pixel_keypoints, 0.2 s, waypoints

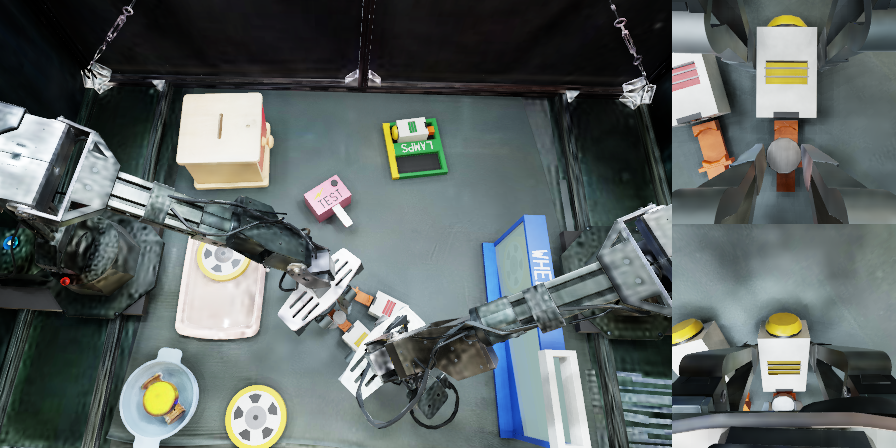R 55 210 733, -12 25 96, -70 67 -26, 40. L 5 161 743, 24 53 81, -69 68 -25, 23. Camera 784, -1 -36 -93

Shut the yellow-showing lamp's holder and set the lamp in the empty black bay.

R547684499535675492527688506 L485599516499647518507635510
